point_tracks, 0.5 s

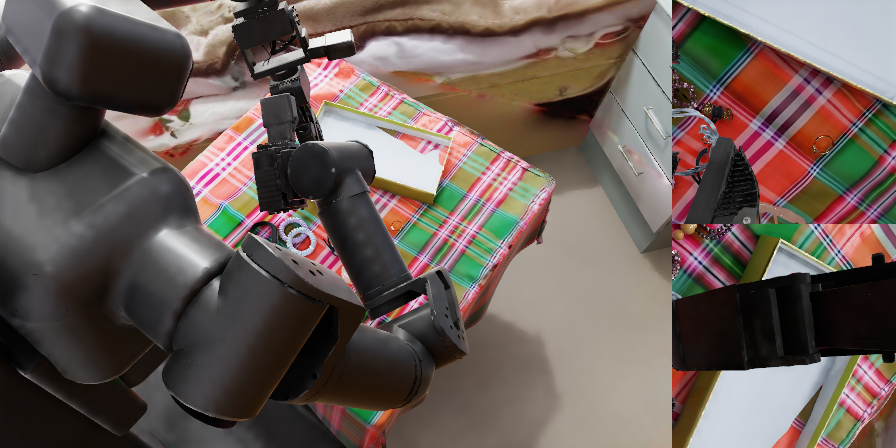R -20 -86 1086, 27 -10 96, 95 -13 -28, 45. L -33 -130 1081, 32 72 62, 2 65 -76, 18. Camera 990, 0 -51 -86
0: (303.5, 178.1, 0.972)
1: (308.1, 179.3, 1.096)
2: (341.8, 173.8, 1.077)
10: (293.8, 95.5, 1.007)
11: (317.5, 157.9, 1.067)
12: (317.6, 146.4, 1.096)

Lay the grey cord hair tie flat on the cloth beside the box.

0: (303.5, 178.1, 0.972)
1: (311.0, 178.8, 1.094)
2: (338.8, 174.3, 1.079)
10: (297.6, 103.6, 1.016)
11: (320.6, 165.2, 1.075)
12: (320.8, 153.6, 1.104)
